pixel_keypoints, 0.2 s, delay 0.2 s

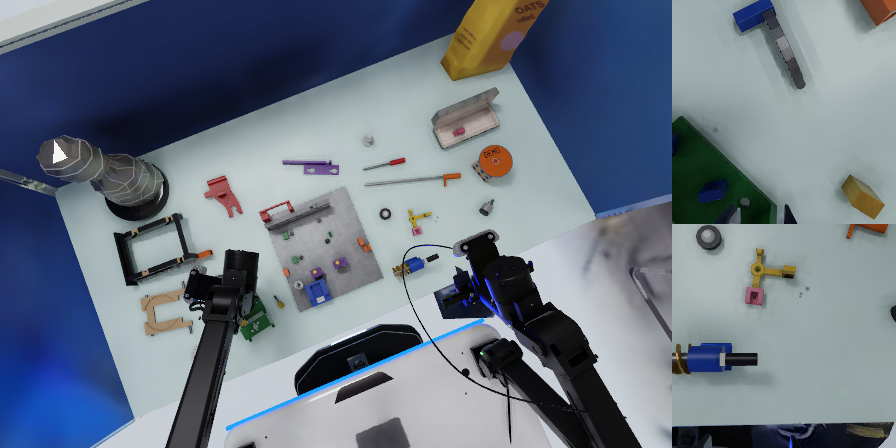R 253 84 770, -17 -30 94, 93 -36 5, 33. L -221 147 887, -26 6 96, 22 -97 12, 20. Camera 968, 0 -15 -99

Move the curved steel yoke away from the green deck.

R664608500617572500642557500 L381586505388577506387600505
